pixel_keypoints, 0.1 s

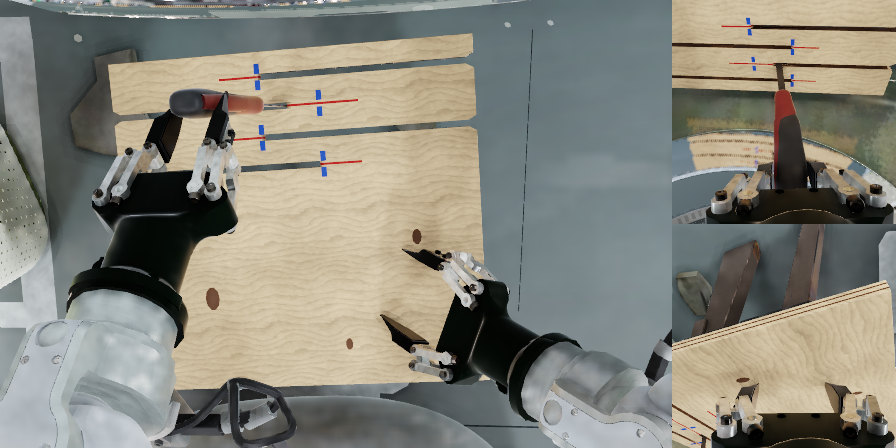R 59 58 745, -54 -31 78, -29 94 17, 65. L -97 -86 585, 13 -76 64, -97 4 24, 31. Camera 954, -12 14 -98

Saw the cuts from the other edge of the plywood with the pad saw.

R656676506582535508556653507 L345504545372326533397324546
